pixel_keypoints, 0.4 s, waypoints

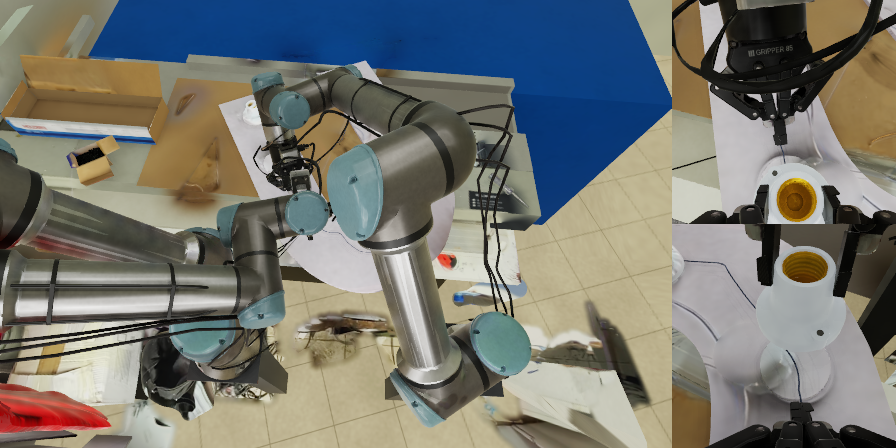R -111 -76 1044, 16 82 55, -94 30 -18, 1. L -80 -31 950, -10 -4 99, 99 -14 10, 44. Camera 942, 2 -46 -89

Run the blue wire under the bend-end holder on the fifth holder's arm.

R448402503462459503458462505 L469482500473480498464482502
